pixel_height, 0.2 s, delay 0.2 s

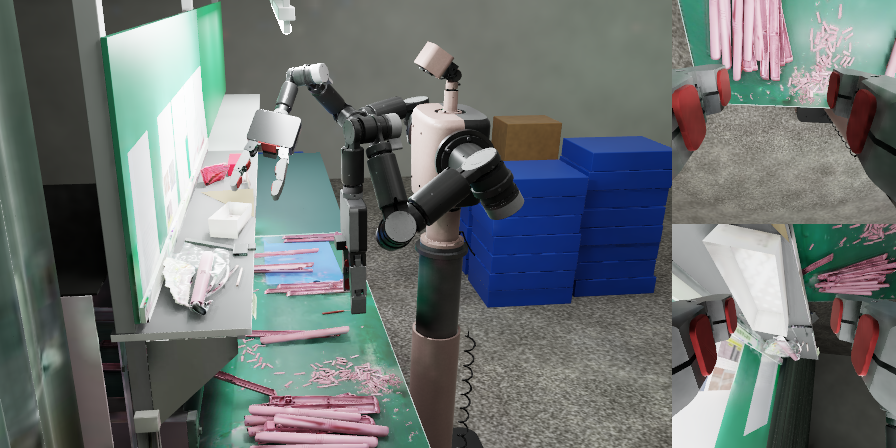R -235 547 1779, -25 68 -69, 97 15 -20, 106. L 45 717 1431, 2 100 1, -11 -1 99, 105. Camera 1027, 0 34 94, 100 0 0

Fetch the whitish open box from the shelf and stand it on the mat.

R252192476500500499501
